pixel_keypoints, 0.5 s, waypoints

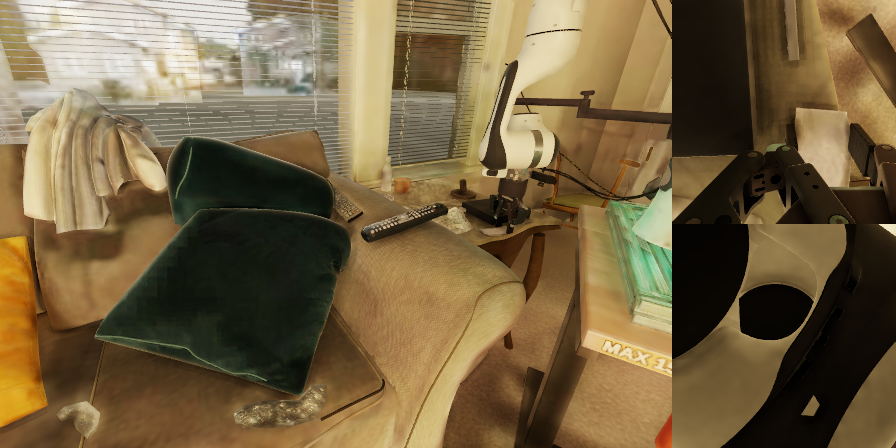R 534 11 1042, 5 90 44, 31 40 -86, 43. Camera 462, 0 -91 -42

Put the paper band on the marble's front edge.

R673453501661500497673510506
